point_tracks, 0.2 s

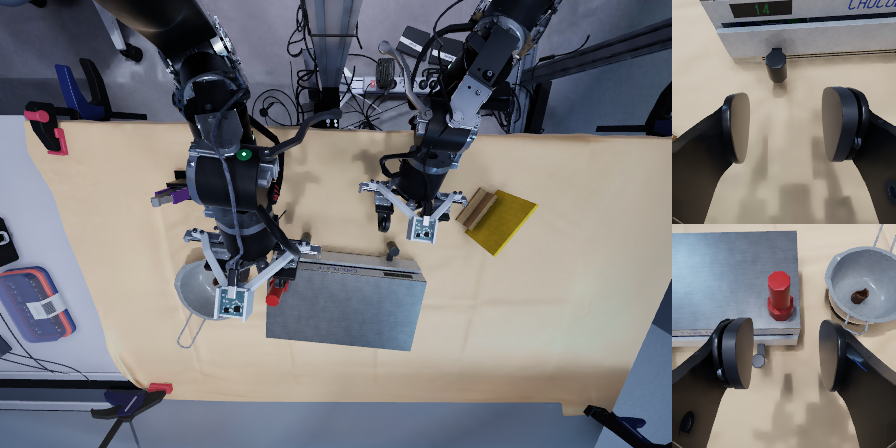R -106 74 395, -10 61 78, -99 -13 -3, 44. L 112 6 480, -11 66 74, -99 -12 -3, 49. Camera 553, -2 32 -95
0: (250.8, 224.7, 0.301)
1: (284.7, 278.4, 0.396)
2: (240.1, 272.8, 0.394)
10: (423.2, 172.6, 0.391)
11: (380.4, 225.0, 0.479)
12: (419.0, 229.8, 0.481)

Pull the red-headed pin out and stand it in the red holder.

0: (251.5, 220.6, 0.299)
1: (286.6, 276.0, 0.393)
2: (241.7, 270.9, 0.392)
10: (424.7, 169.8, 0.387)
11: (381.5, 223.0, 0.476)
12: (420.9, 228.0, 0.477)
